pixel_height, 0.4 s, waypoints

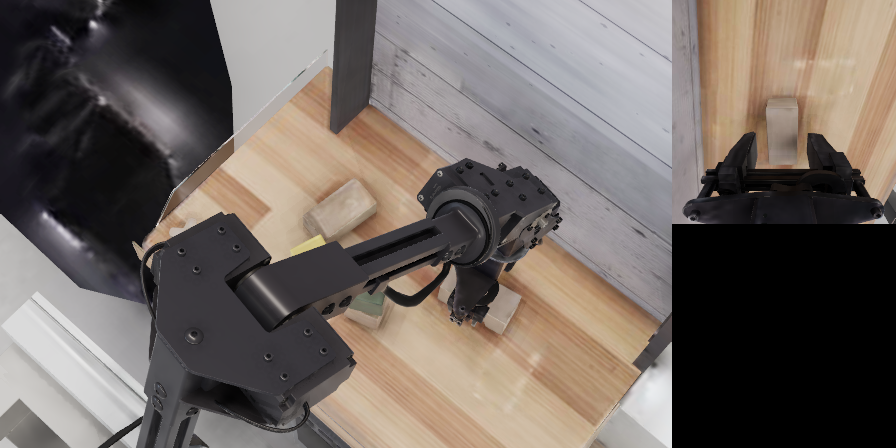R 117 829 312, 0 100 0, -54 0 -84, 47. Camera 877, 0 92 40, 100 0 0

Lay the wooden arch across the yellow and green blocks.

R480289034500498500501
